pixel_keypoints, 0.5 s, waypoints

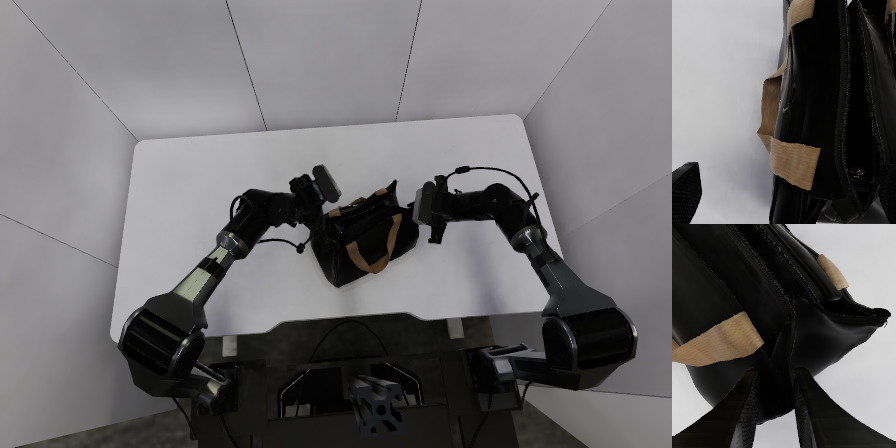R 174 -28 862, -56 4 83, 14 -98 14, 20. L -18 -32 843, 47 -1 88, 46 86 -24, 100. Camera 991, -1 -36 -93

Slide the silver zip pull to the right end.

R620476502576490504577477501 L463477531505515527481445528
